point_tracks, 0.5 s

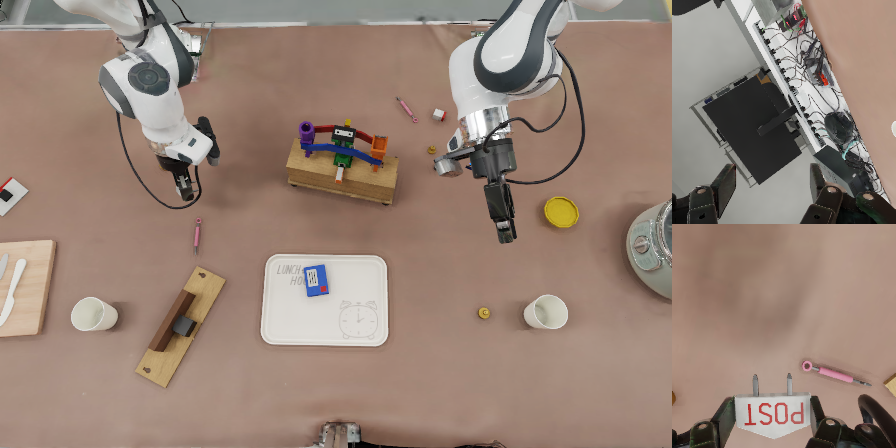R -374 -90 1040, -13 48 87, 40 82 -40, 59. L 310 23 752, 19 98 -4, 47 -5 88, 60. Camera 1050, -2 -33 -94
0: (175.4, 157.9, 0.936)
1: (180.8, 175.4, 1.056)
2: (189.2, 200.7, 1.024)
10: (495.7, 171.6, 0.756)
11: (511.2, 235.4, 0.787)
12: (506.7, 239.0, 0.716)

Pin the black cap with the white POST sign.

0: (221.5, 103.8, 0.862)
1: (210.0, 147.5, 0.945)
2: (218.2, 157.5, 0.927)
10: (495.8, 171.5, 0.756)
11: (511.3, 235.3, 0.787)
12: (506.8, 239.0, 0.716)
